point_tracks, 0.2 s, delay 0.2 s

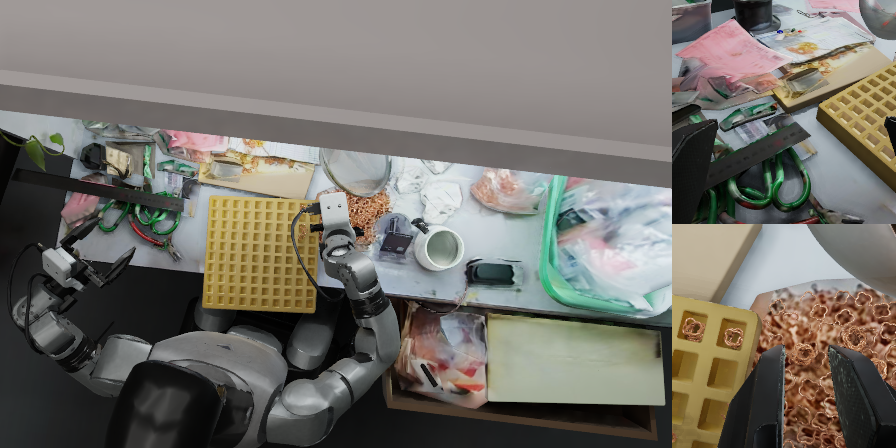R -4 -27 955, -9 -55 83, 99 -15 0, 21. L -405 23 839, 62 -72 32, 77 63 -8, 82. Camera 1011, 0 -7 -100
0: (339.7, 244.9, 0.855)
1: (324.4, 212.6, 0.955)
2: (343.9, 209.5, 0.956)
10: (59.5, 287.1, 0.800)
11: (133.7, 254.7, 0.834)
12: (92.7, 219.3, 0.843)

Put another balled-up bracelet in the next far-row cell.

0: (339.9, 244.3, 0.859)
1: (324.6, 212.1, 0.959)
2: (344.3, 209.1, 0.959)
